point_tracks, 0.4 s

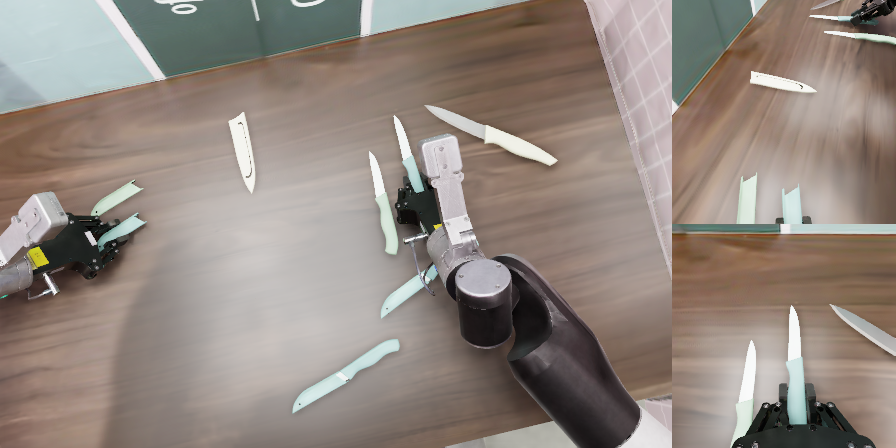R 112 -55 951, -19 -57 80, 97 -25 5, 17. L -304 14 941, 60 -27 76, 54 83 -13, 18. Camera 951, 0 -16 -99
0: (444.4, 234.5, 0.855)
1: (404.1, 187.6, 0.950)
2: (429.9, 180.9, 0.952)
10: (32.3, 261.5, 0.851)
11: (120.7, 245.5, 0.939)
12: (107.0, 222.6, 0.944)

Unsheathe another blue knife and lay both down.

0: (443.8, 235.4, 0.860)
1: (396.1, 191.1, 0.956)
2: (437.7, 180.2, 0.958)
10: (34.7, 263.2, 0.855)
11: (126.5, 254.1, 0.942)
12: (104.6, 217.8, 0.950)
